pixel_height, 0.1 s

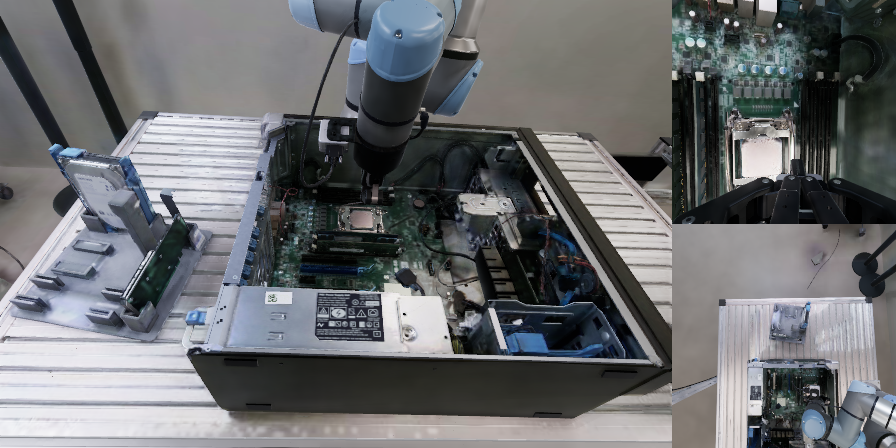R 81 415 470, 1 96 27, 2 -27 96, 0. Camera 476, 4 72 69, 100 -6 0

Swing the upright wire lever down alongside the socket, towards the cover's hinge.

R368198057500500500501
